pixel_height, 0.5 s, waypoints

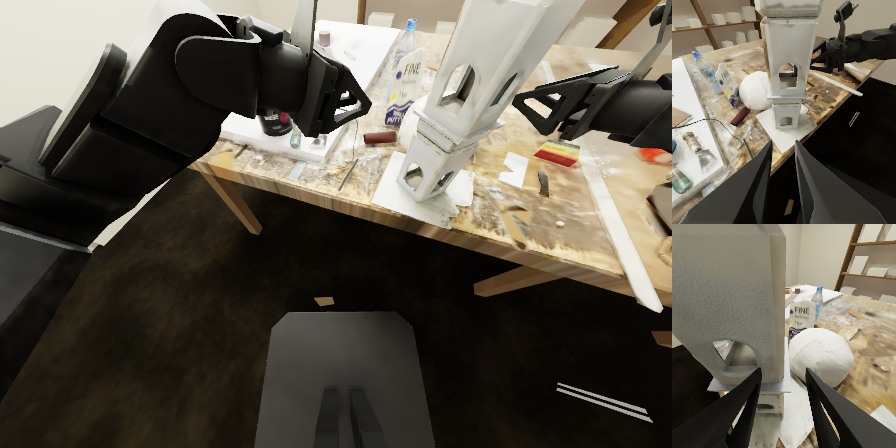R 321 160 336, -46 27 85, 88 0 48, 49. L 28 133 267, 80 42 44, 48 0 -88, 25. Base. Camera 418, 0 86 51, 100 0 0

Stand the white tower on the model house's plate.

R547100263500500500501 L357101285500500500501 B500500500
